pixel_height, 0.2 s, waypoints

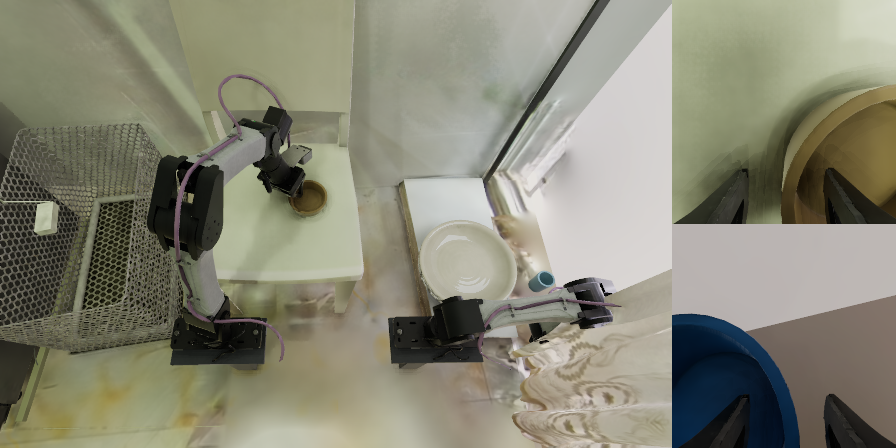R 712 1187 217, 64 77 0, -18 15 -97, 37. L -99 824 519, 27 96 6, 84 -20 -51, 38. Camera 1232, 1 89 46, 100 -2 0

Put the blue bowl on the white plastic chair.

R557339038500500503501 L293191407500500500501
